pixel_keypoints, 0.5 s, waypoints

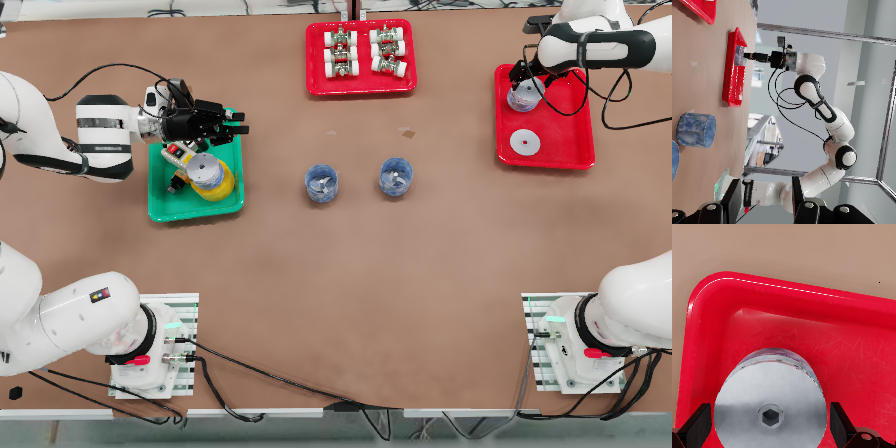R 547 -387 1142, 3 30 95, 100 -7 0, 89. L -218 -233 936, 100 -1 -3, -3 -43 -90, 43. Camera 1051, -3 -31 -95

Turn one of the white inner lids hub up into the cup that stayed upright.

R712254500675300500709295500 L356352500404339504410363497
